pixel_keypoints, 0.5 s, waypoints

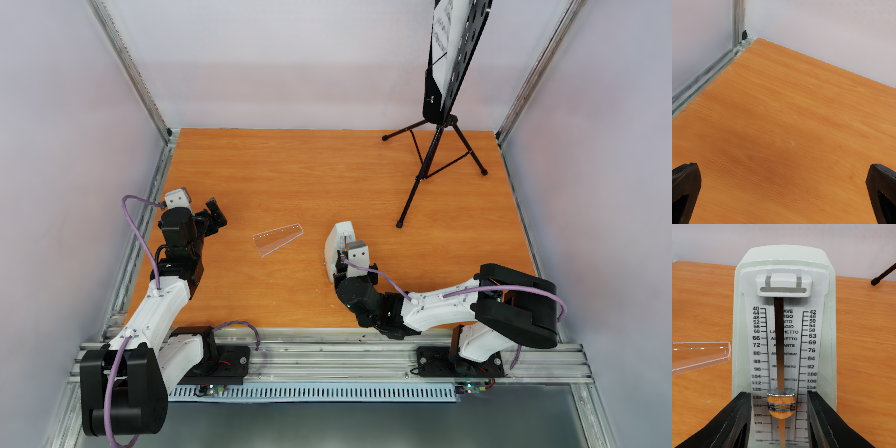R 26 72 902, -25 -67 70, 97 -21 14, 29. L -348 -37 915, -20 -58 79, 94 -35 -2, 92. Camera 942, 1 -51 -86

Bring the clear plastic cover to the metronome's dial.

R529615481502558483526551484 L356522500383465500339490500
